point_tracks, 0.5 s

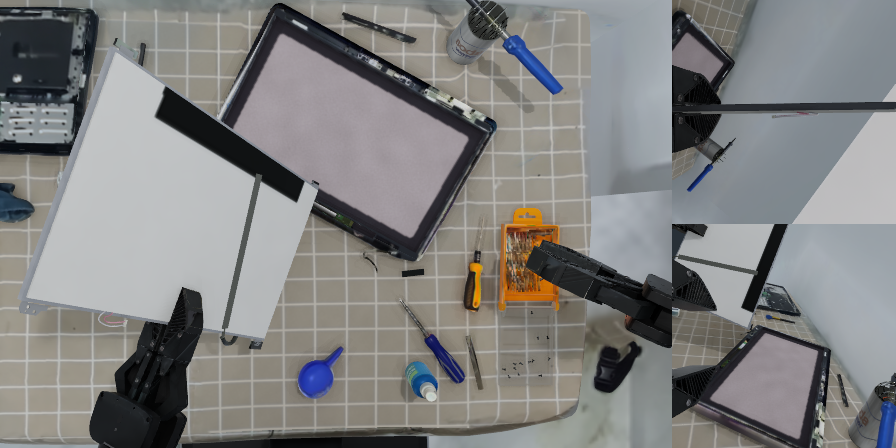R 241 35 673, -82 -42 40, 48 -10 87, 51. L -159 79 602, 32 -94 15, 85 21 -49, 7. Camera 870, 6 -1 -100
0: (647.5, 302.7, 0.625)
1: (536.3, 258.8, 0.642)
2: (546.5, 250.0, 0.704)
10: (141.4, 412.5, 0.584)
11: (192.9, 302.9, 0.595)
12: (174.3, 295.9, 0.608)

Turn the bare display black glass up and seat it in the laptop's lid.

0: (671.2, 301.7, 0.622)
1: (560.8, 251.8, 0.642)
2: (571.2, 243.9, 0.701)
10: (138.8, 411.4, 0.583)
11: (188.4, 300.7, 0.599)
12: (171.2, 294.9, 0.603)
